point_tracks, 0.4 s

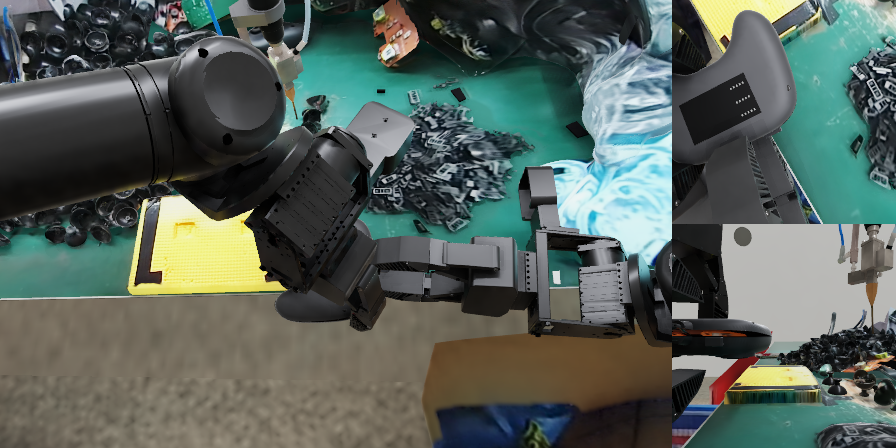R 37 44 696, -99 -8 8, 4 44 89, 55. L -8 78 693, 4 44 90, 85 46 -26, 66. Camera 710, -4 -44 -90
0: (490.1, 277.4, 0.686)
1: (372.1, 252.5, 0.663)
2: (371.4, 280.7, 0.729)
10: (321.2, 252.9, 0.586)
11: (364.7, 321.0, 0.682)
12: (293.2, 279.8, 0.705)

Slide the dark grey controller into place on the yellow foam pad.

0: (490.4, 277.3, 0.687)
1: (372.5, 252.0, 0.662)
2: (371.7, 281.0, 0.731)
10: (322.3, 253.1, 0.586)
11: (361.7, 318.8, 0.683)
12: (297.9, 282.1, 0.704)
